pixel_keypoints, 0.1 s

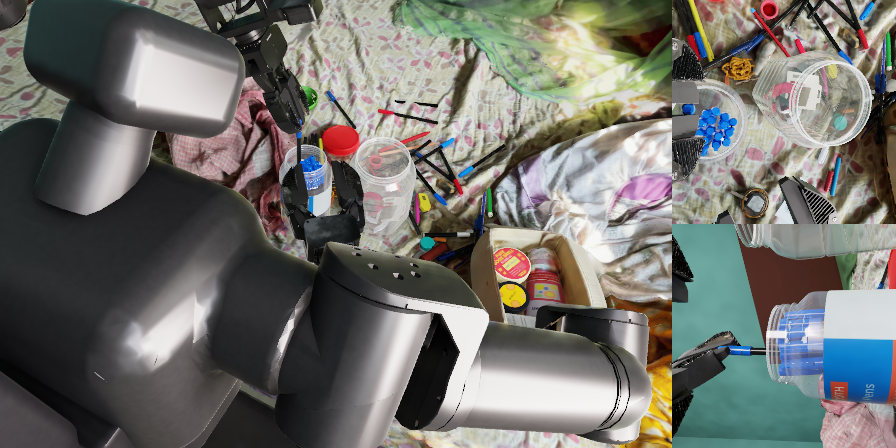R -30 -92 867, -17 -84 51, -98 12 -14, 49. L -66 -178 912, 38 67 63, -25 74 -63, 8. Camera 860, 0 -59 -80

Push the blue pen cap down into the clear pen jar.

R500524479510425482465433481 L430289537460380536463369530
